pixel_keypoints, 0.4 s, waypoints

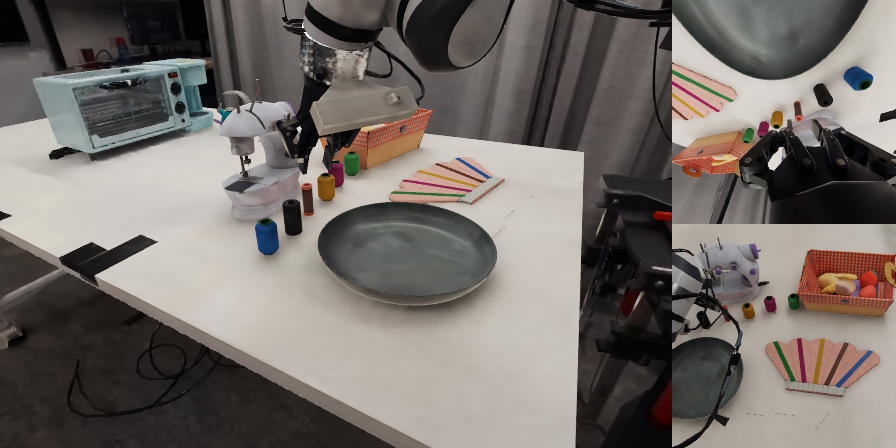R -33 -99 613, -17 61 78, -88 26 -39, 40. Camera 320, -3 -87 -49

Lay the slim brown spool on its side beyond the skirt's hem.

R486325516491412511461421516
